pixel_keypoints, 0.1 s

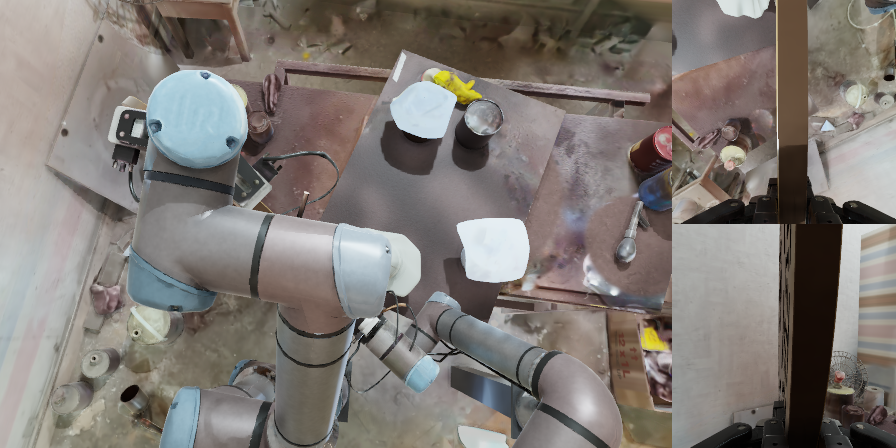R -41 125 980, -74 -63 23, 67 -72 17, 19. L -194 -93 635, -28 -4 96, -67 72 -17, 19. Camera 2103, 0 -23 -97

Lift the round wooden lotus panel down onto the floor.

R521636499479587499485577496 L368389501364412504373397499
